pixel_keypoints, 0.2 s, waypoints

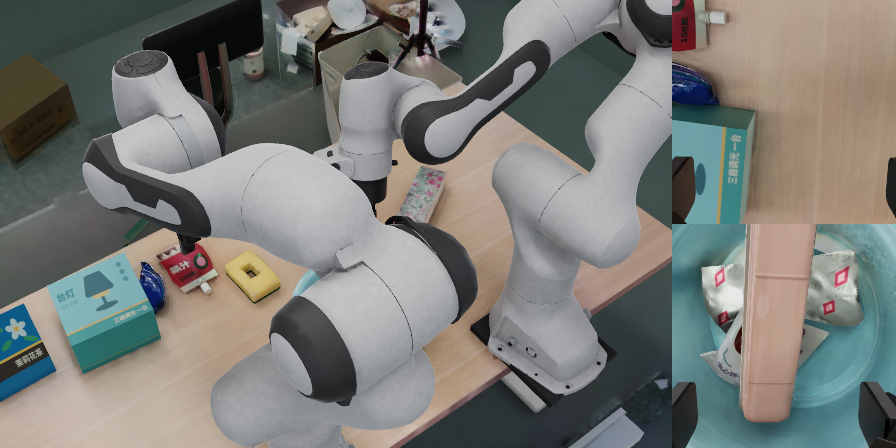R 47 48 1474, 0 88 47, -6 -47 88, 73. L -254 11 1316, -2 65 76, 60 61 -52, 85. Camera 1313, 0 -66 -75

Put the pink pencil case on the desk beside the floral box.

R519468490517582486519541491
